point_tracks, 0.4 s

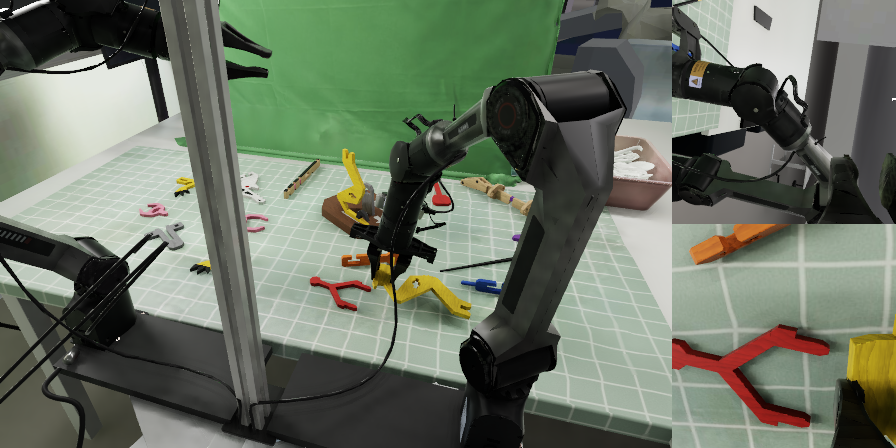R 84 87 755, -15 80 58, 94 30 -17, 27. L -101 -217 576, 96 19 20, 26 -84 -47, 20. Camera 531, 0 -84 -54
0: (400.1, 218.3, 0.686)
1: (371.3, 269.4, 0.760)
2: (396.9, 277.9, 0.751)
10: (166.9, 37.3, 0.551)
11: (263.0, 46.5, 0.567)
12: (257.6, 76.7, 0.585)

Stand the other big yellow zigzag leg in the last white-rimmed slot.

0: (394.3, 195.7, 0.693)
1: (363.7, 241.1, 0.775)
2: (372.3, 247.9, 0.770)
10: (166.9, 37.2, 0.551)
11: (263.1, 46.1, 0.566)
12: (257.6, 77.1, 0.585)
